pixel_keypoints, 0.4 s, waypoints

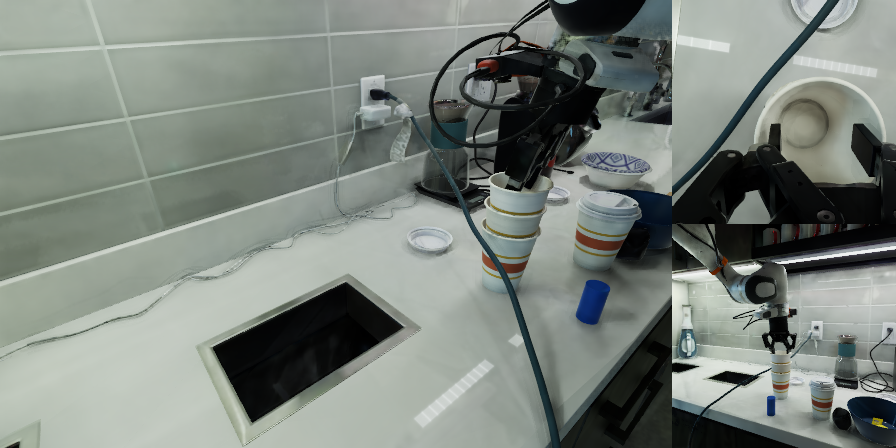R 279 -55 539, -10 78 61, 71 -37 60, 53. Camera 397, -6 -89 -46

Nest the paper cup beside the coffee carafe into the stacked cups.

R716337515669461516686440510
